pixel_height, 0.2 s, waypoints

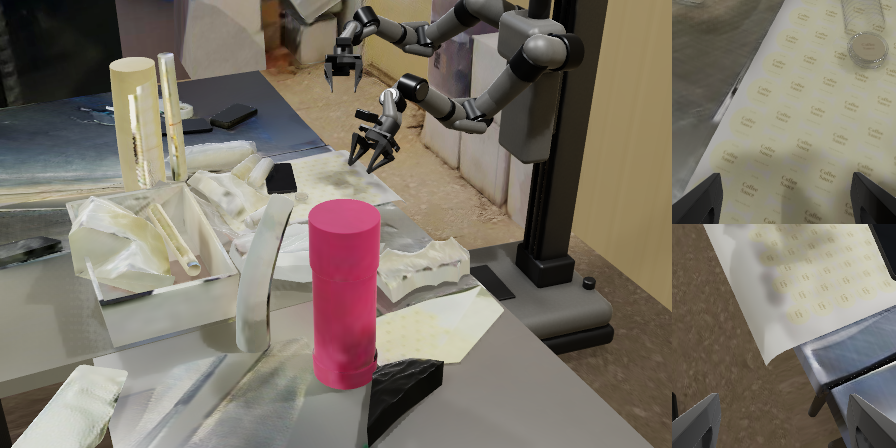R 21 824 2209, 0 59 -81, -100 0 0, 60. L 61 891 1855, -55 61 -56, -72 0 70, 59. Base. Camera 972, 0 50 87, 100 0 0

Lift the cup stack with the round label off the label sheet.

R344088148500500500501 L361165081500500500502 B509498500
